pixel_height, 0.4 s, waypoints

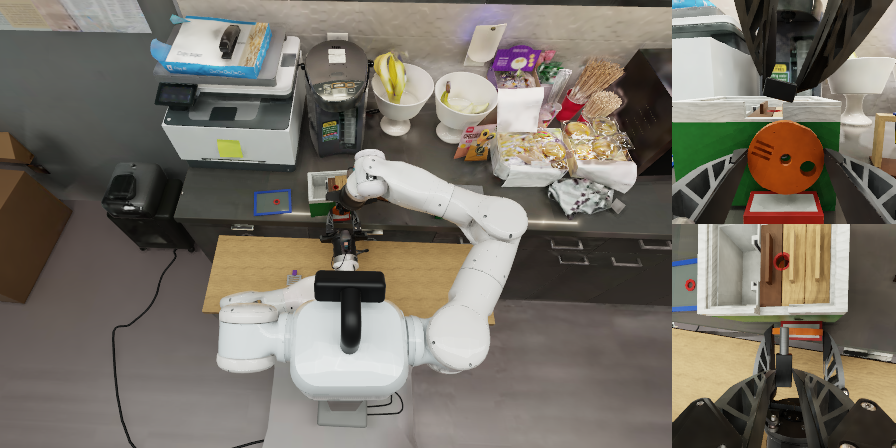R 13 974 596, -26 95 20, 97 24 10, 12. L 11 1040 623, -6 -6 100, 100 -1 6, 59. Camera 1101, -1 87 49, 100 1 0

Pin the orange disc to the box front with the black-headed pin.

R343213107500500500488 L341211059502498502459
